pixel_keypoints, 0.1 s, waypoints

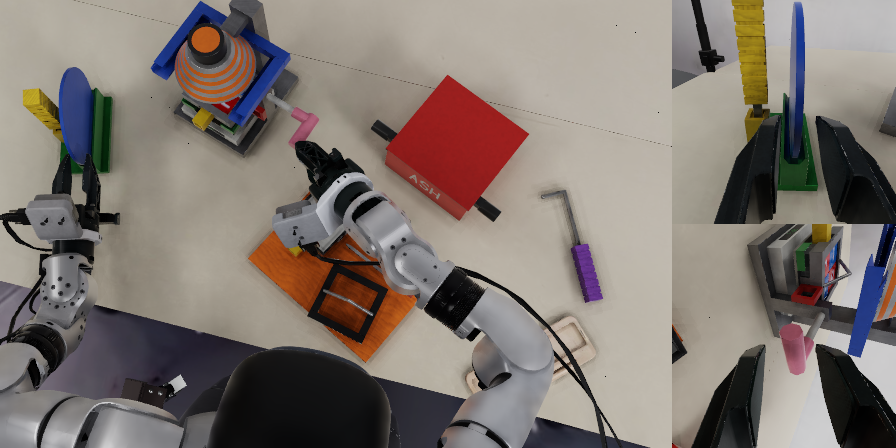R -36 -83 863, -53 -54 65, -31 -59 -74, 31. L -328 -77 886, -4 -97 23, 100 -4 1, 22. Camera 911, 0 -23 -97

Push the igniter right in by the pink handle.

R522467504477414506461369502 L238563496261423497225425497
